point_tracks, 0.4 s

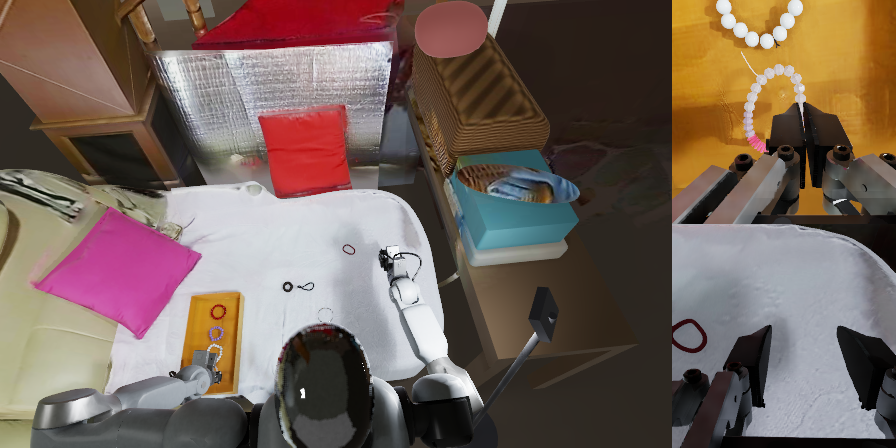R 208 104 1508, -7 -43 90, 100 -9 3, 44. L -442 553 1357, -5 30 95, 100 7 3, 5. Camera 1433, -3 -57 -82
0: (393.1, 264.9, 1.400)
1: (379.2, 250.2, 1.507)
2: (394.6, 248.7, 1.509)
10: (206.6, 377.4, 1.243)
11: (219.3, 374.4, 1.357)
12: (212.3, 374.0, 1.357)

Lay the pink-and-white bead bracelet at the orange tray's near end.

0: (393.1, 264.9, 1.400)
1: (379.1, 250.2, 1.507)
2: (394.7, 248.7, 1.509)
10: (206.7, 379.4, 1.255)
11: (218.6, 376.4, 1.369)
12: (212.5, 376.1, 1.369)
